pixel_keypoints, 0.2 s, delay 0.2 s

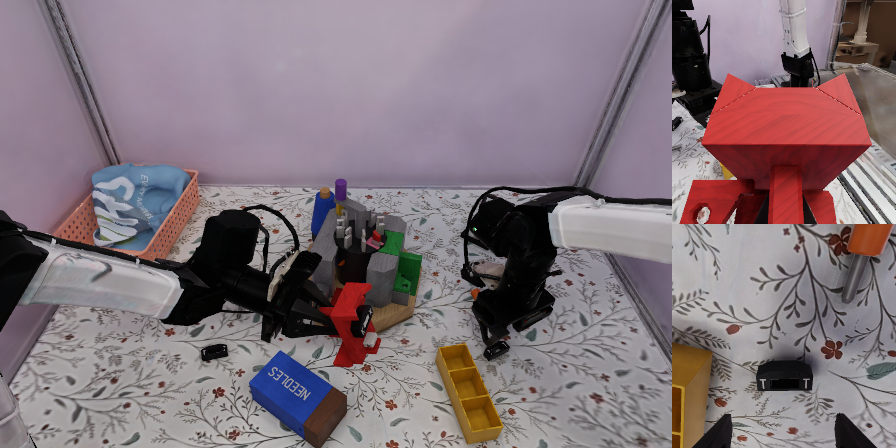R 277 179 740, 1 76 65, 90 -29 33, 61. L 1 137 610, 93 34 -17, -35 61 -71, 14. Camera 679, 0 -76 -65

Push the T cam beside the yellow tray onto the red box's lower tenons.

R680598520640679521680651523 L423601500499657508503640492
